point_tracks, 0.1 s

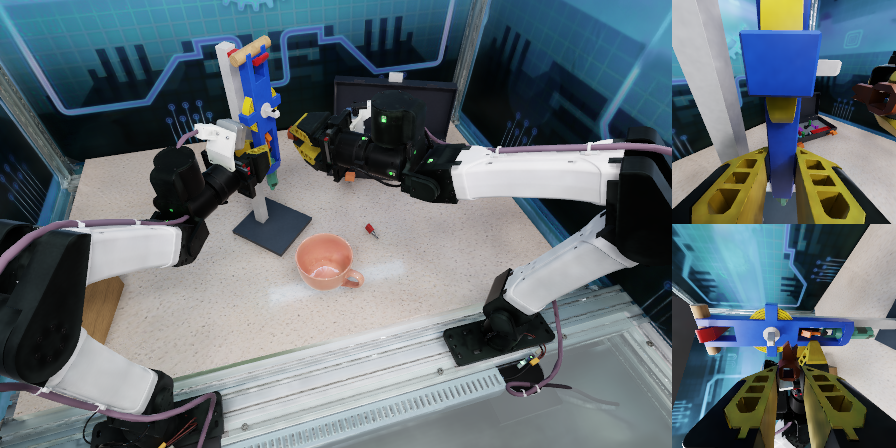R -63 -149 642, -87 -31 39, 11 64 76, 22. L -142 -140 703, 51 -65 56, 86 39 -33, 22. Camera 694, 0 -66 -75
0: (362.1, 152.5, 0.595)
1: (296.1, 125.4, 0.626)
2: (300.8, 145.6, 0.658)
10: (214.3, 187.5, 0.636)
11: (268.0, 152.2, 0.696)
12: (250.0, 145.0, 0.710)

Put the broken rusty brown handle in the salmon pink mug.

0: (369.4, 155.7, 0.592)
1: (301.5, 143.6, 0.636)
2: (309.4, 159.4, 0.663)
10: (213.0, 186.6, 0.636)
11: (262.2, 149.9, 0.701)
12: (253.7, 146.5, 0.707)
